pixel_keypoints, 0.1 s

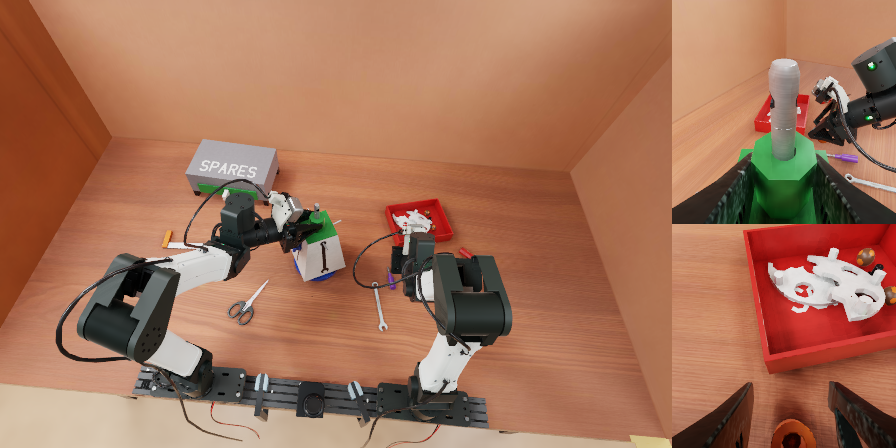R 193 76 1021, -1 -27 96, 100 2 1, 48. L -50 -7 860, 90 -20 39, 39 78 -49, 34. Camera 920, 2 -55 -83

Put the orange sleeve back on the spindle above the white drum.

R577575508557551508579552508 L429513501482508505476486501
